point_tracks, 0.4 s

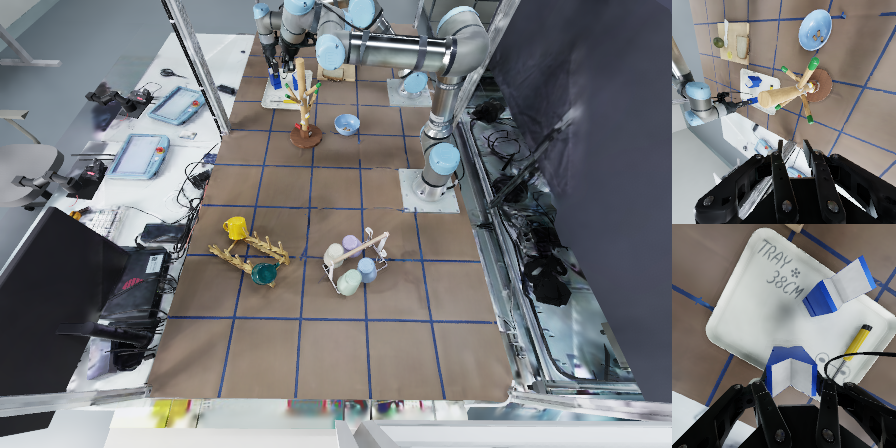R -357 -863 1535, -2 50 87, 49 76 -43, 65. L -191 -599 1008, -31 3 95, 15 99 2, 34. Camera 1015, 3 -49 -87
0: (269.7, 51.9, 1.431)
1: (271.0, 70.1, 1.554)
2: (276.8, 77.8, 1.517)
10: (290.1, 44.2, 0.894)
11: (286.5, 72.5, 1.009)
12: (284.2, 58.1, 1.007)

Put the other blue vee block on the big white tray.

0: (270.1, 53.2, 1.437)
1: (272.6, 73.0, 1.551)
2: (275.7, 77.1, 1.532)
10: (290.1, 44.2, 0.894)
11: (286.5, 72.5, 1.009)
12: (284.2, 58.1, 1.008)
